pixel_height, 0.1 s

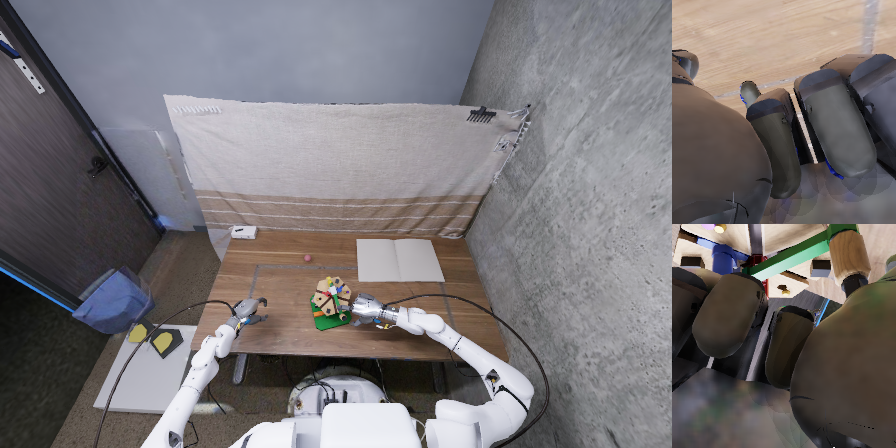R 63 1109 482, -56 82 4, 63 46 -62, 66, tips -20 -128 239, -20 -203 239, 4 -138 136, 28 -137 128, 36 -151 114. L -304 1176 530, 34 92 18, -26 -9 96, 37, tips -57 145 222, -54 189 223, -24 140 124, -1 144 121, 16 150 113. Camera 1317, 1 74 67, 100 -1 0

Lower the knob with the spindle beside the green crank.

R355312223503499499527t496512499i493486499m500500500r500500500l500500500 L265311141500500500502t500500500i500500500
